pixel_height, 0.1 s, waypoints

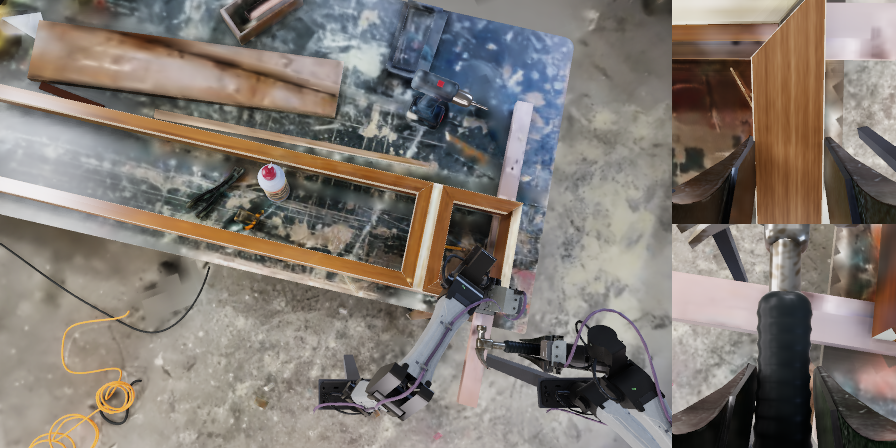R 483 1167 -118, -86 51 10, 11 -1 99, 33. L 362 1171 13, 62 77 -17, -24 -2 -97, 37. Camera 1313, 0 99 17, 100 0 0

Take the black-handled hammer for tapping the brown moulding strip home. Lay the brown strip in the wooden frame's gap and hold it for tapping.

R524348146500502500467 L475295145501500498463
